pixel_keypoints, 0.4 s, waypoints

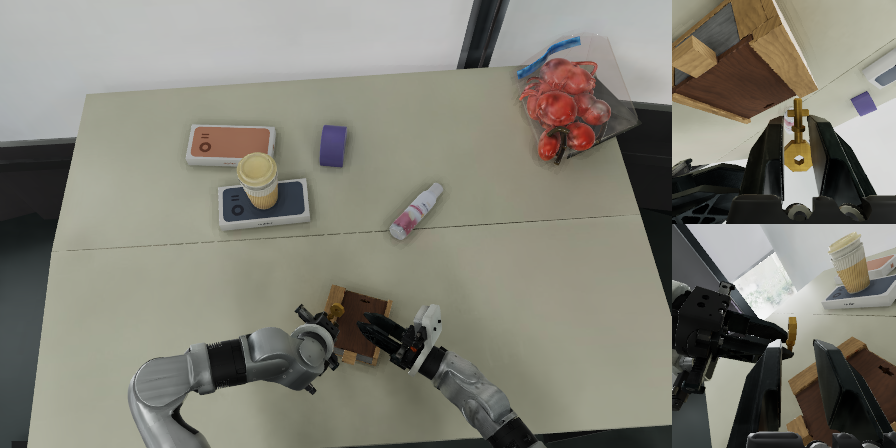R 49 157 932, -84 -50 20, 45 -44 78, 20. L -16 161 959, 22 -19 96, -72 -69 3, 14. Camera 1058, -2 -43 -90

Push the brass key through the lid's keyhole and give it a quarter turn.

R595706500525654502534635498 L475688495490635494498649496
